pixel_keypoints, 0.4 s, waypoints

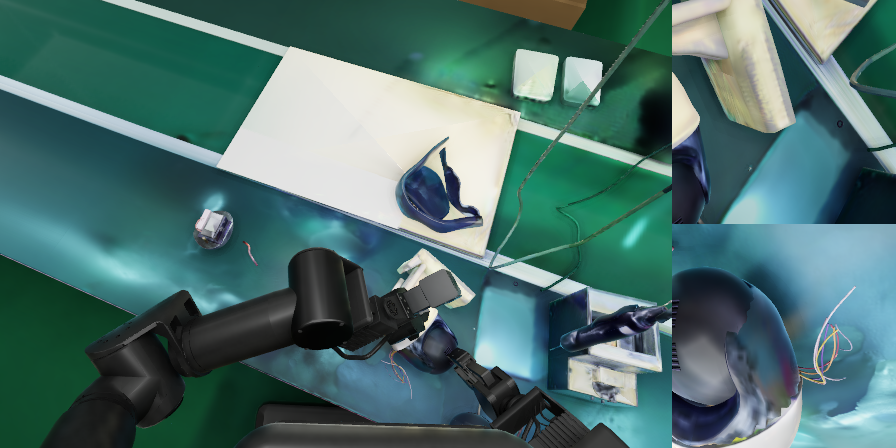R 236 263 736, -36 -25 90, -43 -81 -40, 31. L 159 165 737, 55 10 83, 39 85 -36, 3. Camera 892, 0 -40 -92

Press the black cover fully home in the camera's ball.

R669767507626717505618694508 L553641511581640513576627510
